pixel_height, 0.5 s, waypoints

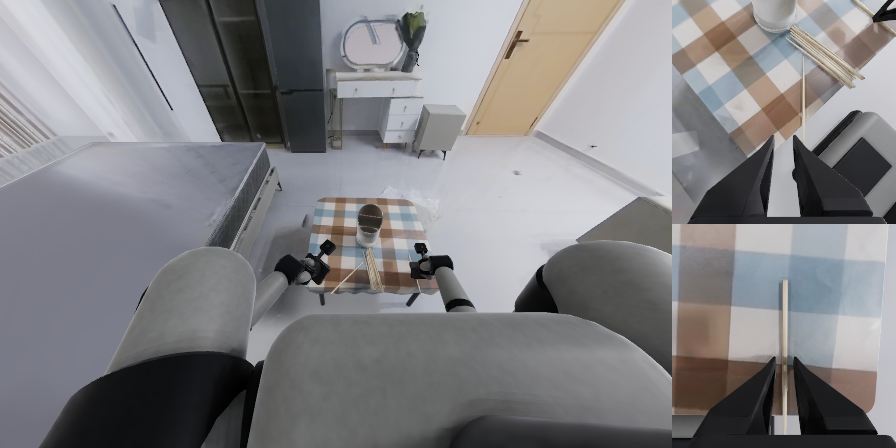R 347 757 420, 0 91 41, 100 0 0, 21. L -47 649 370, 38 83 41, 73 1 -68, 22. Base. Camera 772, -1 73 69, 100 1 0

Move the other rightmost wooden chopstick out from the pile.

R415271016501500500502 L325270123500500500501 B500500500
